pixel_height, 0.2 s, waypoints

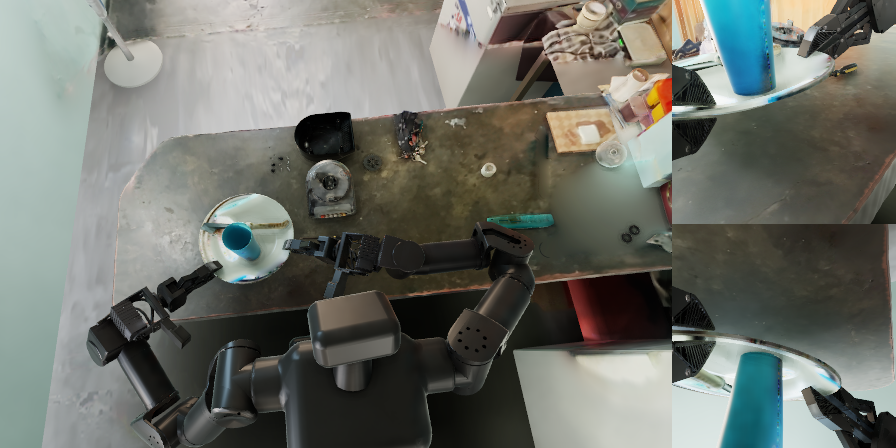R -149 1055 271, -85 47 23, -46 -88 11, 8. L -350 1057 211, 63 47 62, -34 88 -32, 9. Camera 1136, -1 95 30, 100 2 0

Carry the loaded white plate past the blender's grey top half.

R290250025499499501492 L220271022500498500491
